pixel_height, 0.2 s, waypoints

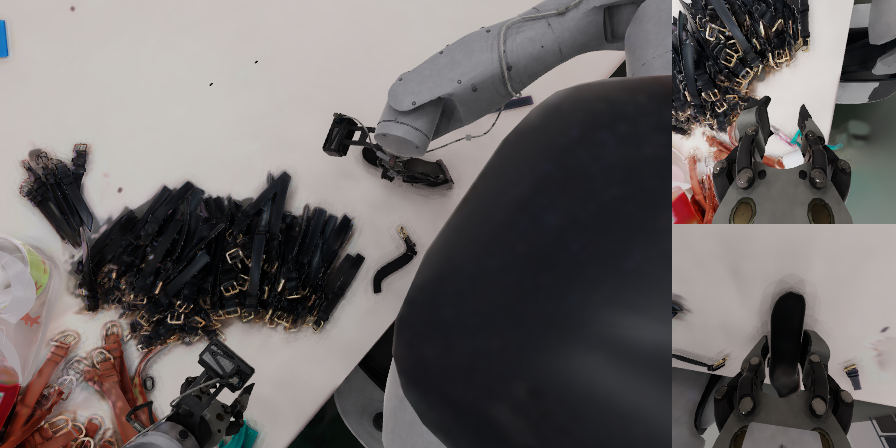R 106 911 255, 0 100 0, 34 0 94, 44. L -152 787 -119, 30 86 41, 79 1 -61, 35. Camera 931, 0 99 15, 100 0 0

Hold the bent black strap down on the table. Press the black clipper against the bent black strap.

R392162021500500500461 L236382142500500500501
